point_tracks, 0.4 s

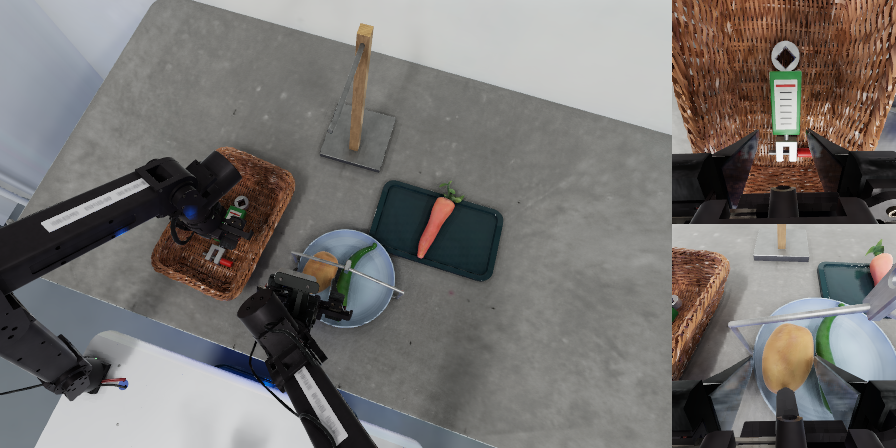R -42 104 755, 21 -47 86, 96 26 -9, 70. L -234 18 781, -1 29 96, 93 36 -10, 56. Camera 805, 0 -30 -95
0: (296.0, 320.7, 0.652)
1: (292.1, 271.7, 0.759)
2: (336.8, 284.6, 0.751)
10: (199.2, 213.8, 0.667)
11: (235.6, 239.9, 0.778)
12: (201.4, 226.1, 0.785)

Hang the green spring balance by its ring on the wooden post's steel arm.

0: (335.7, 347.8, 0.575)
1: (334.0, 290.6, 0.681)
2: (371.9, 303.7, 0.674)
10: (206.5, 217.8, 0.692)
11: (231.7, 238.3, 0.806)
12: (217.2, 232.7, 0.809)
